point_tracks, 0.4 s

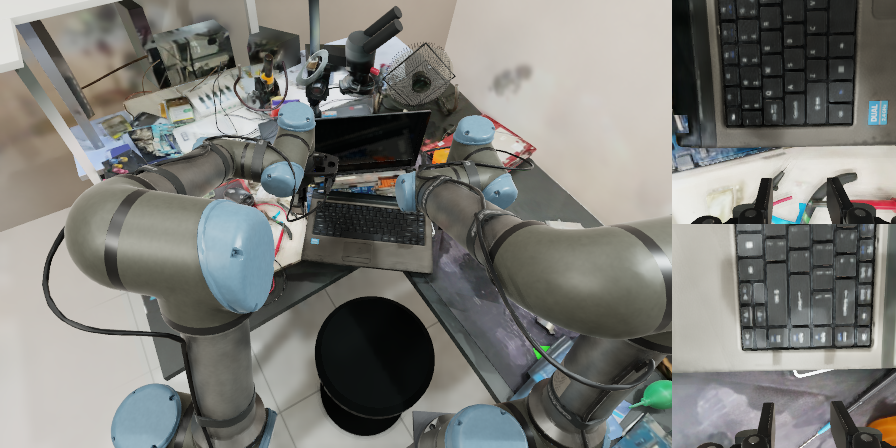R 279 -11 1078, -2 56 83, 11 -82 56, 40. L -92 -50 1096, -2 56 83, -12 82 -55, 39. Camera 965, 2 -56 -83
0: (454.3, 190.8, 0.979)
1: (443.1, 229.1, 1.061)
2: (442.3, 210.4, 1.095)
10: (299.0, 175.6, 0.997)
11: (299.6, 214.1, 1.080)
12: (303.3, 196.3, 1.113)

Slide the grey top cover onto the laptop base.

0: (449.3, 204.2, 1.022)
1: (438.9, 240.1, 1.104)
2: (438.3, 221.7, 1.138)
10: (299.8, 189.6, 1.041)
11: (300.2, 225.8, 1.124)
12: (303.8, 208.1, 1.157)
